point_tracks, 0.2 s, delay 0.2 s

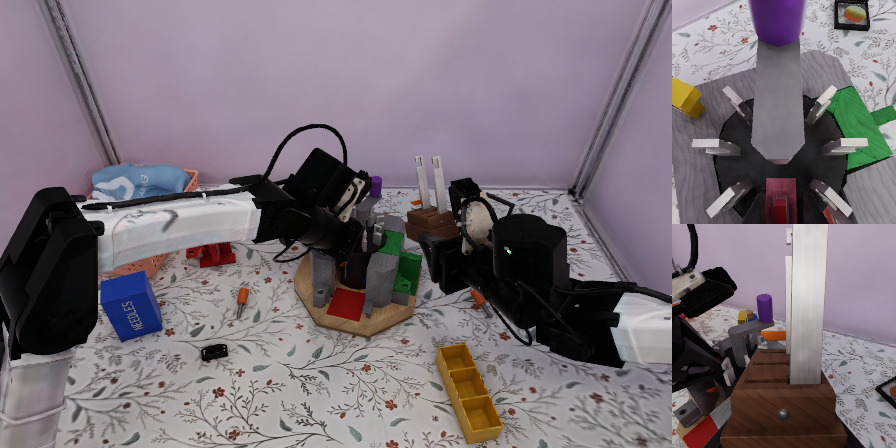R 156 18 668, -37 -41 83, 92 -26 28, 52. L 24 26 772, 43 18 89, 80 38 -46, 24. Camera 679, 0 -76 -65
0: (492.8, 276.6, 0.568)
1: (418.9, 242.4, 0.658)
2: (460.1, 229.4, 0.678)
10: (317.6, 227.5, 0.665)
11: (360.2, 244.5, 0.761)
12: (339.3, 234.2, 0.782)

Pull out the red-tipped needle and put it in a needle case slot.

0: (492.8, 276.5, 0.568)
1: (430.6, 238.7, 0.663)
2: (448.8, 232.9, 0.672)
10: (316.8, 228.3, 0.665)
11: (359.0, 244.8, 0.762)
12: (338.3, 234.6, 0.782)
